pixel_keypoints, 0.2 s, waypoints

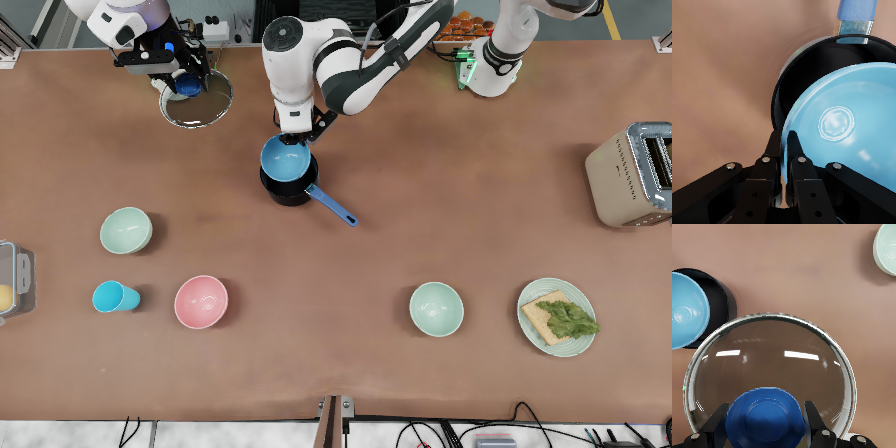R -327 -308 750, 1 32 95, -100 9 -2, 63. L -90 -225 898, -1 27 96, -66 72 -21, 7. Camera 940, -1 -32 -95

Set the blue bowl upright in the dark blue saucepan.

R328229500365294500346297501 L458339507462383505467376504
